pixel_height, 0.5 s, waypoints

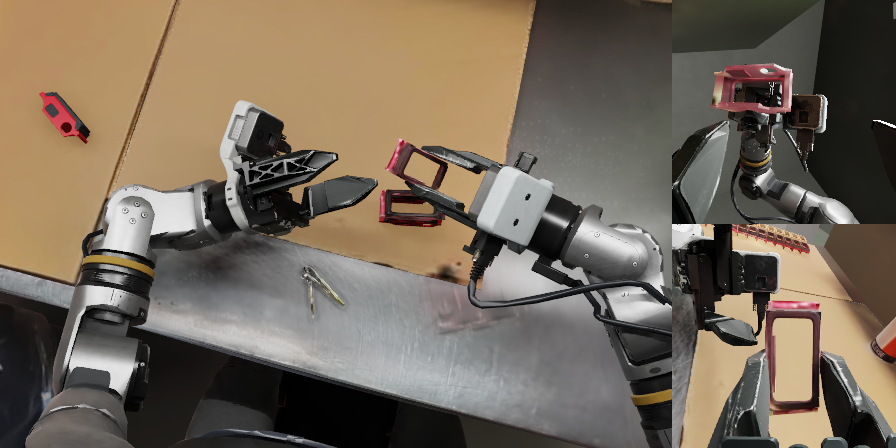R 78 574 185, -82 28 50, 42 -31 85, 28. L 9 569 180, 89 -43 13, -43 -90 -2, 79. Camera 721, 0 97 23, 100 0 0

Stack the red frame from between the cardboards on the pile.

R419180123474489466488 L318172153499498499501
